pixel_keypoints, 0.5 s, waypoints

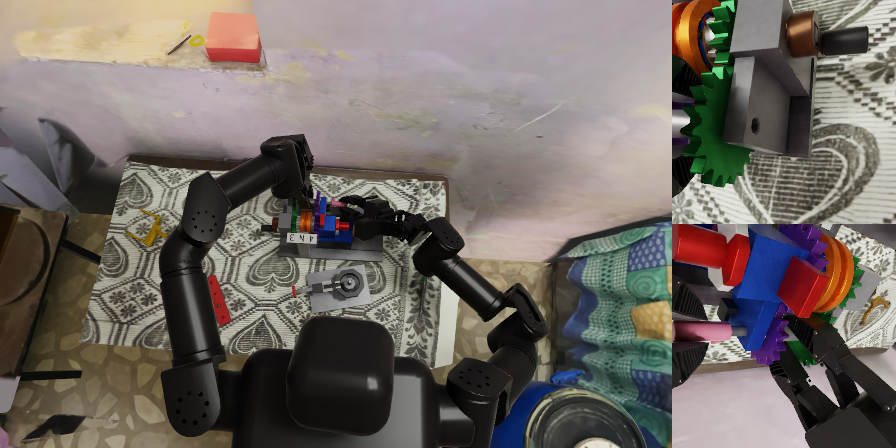R 26 -56 1235, -70 -27 66, 4 -94 -34, 17. L -81 -65 1239, 18 53 83, 5 -85 53, 34. Camera 1243, 1 -32 -95

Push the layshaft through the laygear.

R539487499507476497508466501 L460420480471446484470472480
